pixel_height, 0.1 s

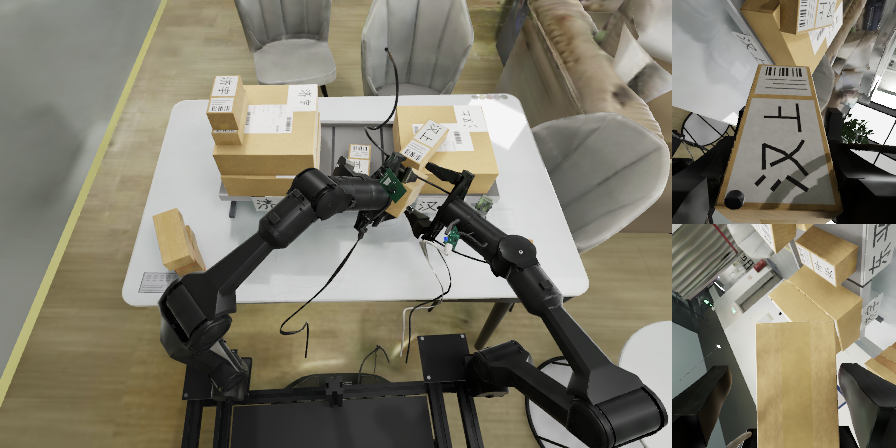R 167 618 435, -60 17 78, -40 78 -48, 83. L 121 587 401, 70 60 38, 40 -78 49, 62. Camera 954, -1 87 50, 100 1 0

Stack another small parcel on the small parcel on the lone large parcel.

R433199332503498487501 L401193367502500501489
